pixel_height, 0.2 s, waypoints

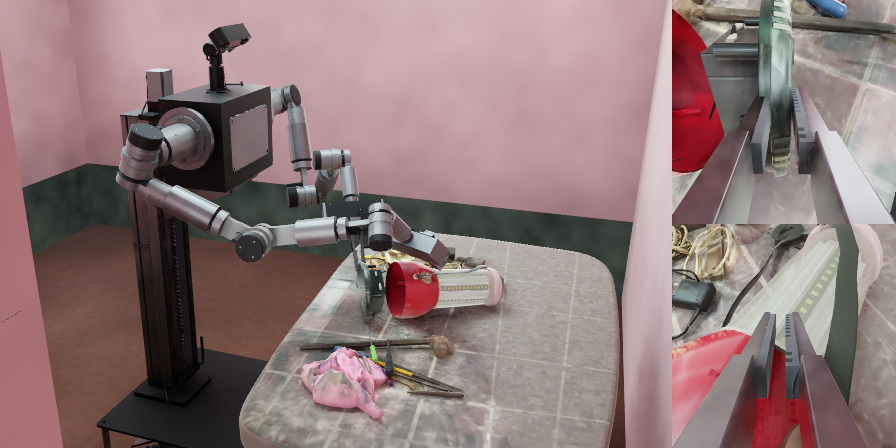R 258 728 1678, 52 67 54, 71 1 -70, 6. L 62 727 1678, 11 74 -66, -99 3 -14, 11. Camera 862, 0 34 94, 100 0 0

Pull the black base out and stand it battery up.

R433259162491492502494 L355267130497514483489
